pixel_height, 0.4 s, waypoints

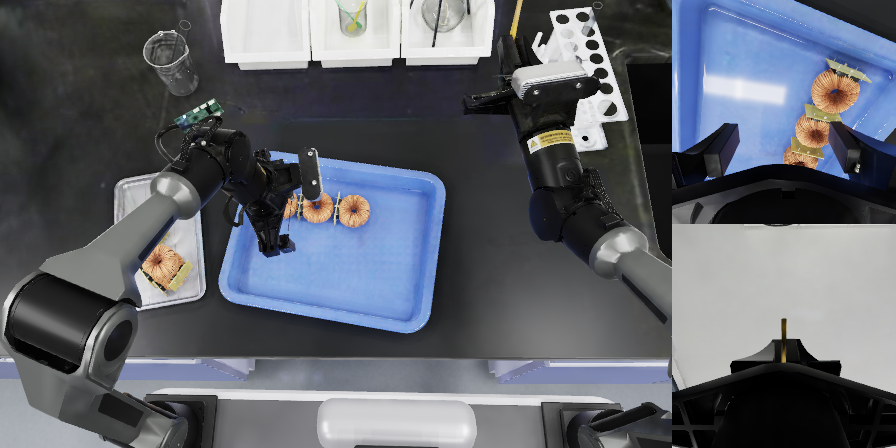R 186 554 447, -15 -5 99, -99 -4 -15, 4. L -132 763 311, 19 98 1, -14 1 99, 81. Camera 856, -6 93 36, 100 7 0

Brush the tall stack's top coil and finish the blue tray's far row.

R470072270492489513496 L250222106502480499501
